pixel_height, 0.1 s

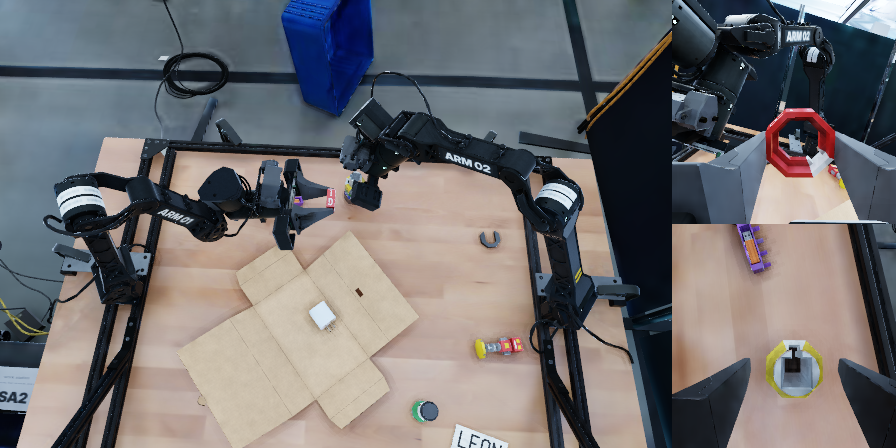R 55 904 483, -43 90 8, 20 1 98, 61. L -8 780 368, 99 -16 -2, -6 -26 -96, 43. Camera 992, 1 92 38, 100 -1 0

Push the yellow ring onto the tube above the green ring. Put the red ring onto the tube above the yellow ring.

R358174115501499501501 L329202214500500500457
